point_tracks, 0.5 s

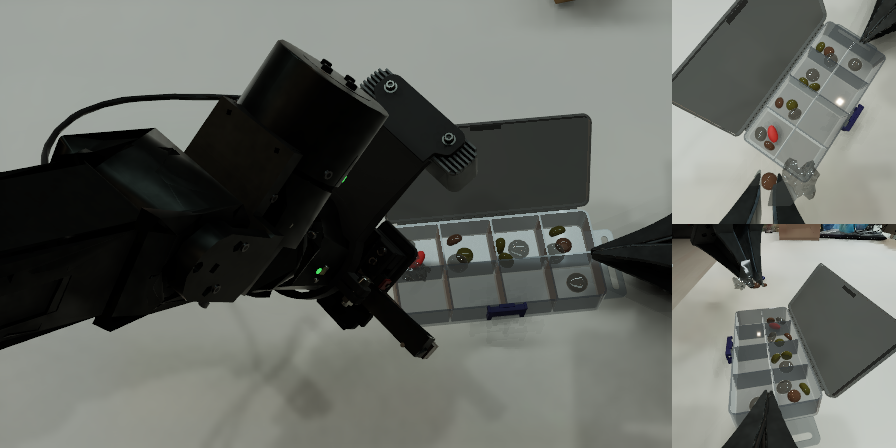R 177 19 752, -97 4 23, 8 -87 49, 0. L 25 20 719, 43 10 90, 65 66 -38, 10. Camera 695, 0 -49 -87
0: (813.1, 247.6, 0.725)
1: (613.6, 268.2, 0.748)
2: (612.5, 240.6, 0.757)
10: (285.8, 239.5, 0.611)
11: (393.6, 272.3, 0.714)
12: (361.6, 240.0, 0.725)

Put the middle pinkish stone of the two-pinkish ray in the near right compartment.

0: (812.3, 253.8, 0.728)
1: (614.6, 282.0, 0.756)
2: (613.1, 254.8, 0.766)
10: (454.0, 258.3, 0.640)
11: (575.0, 281.8, 0.726)
12: (554.6, 251.0, 0.736)
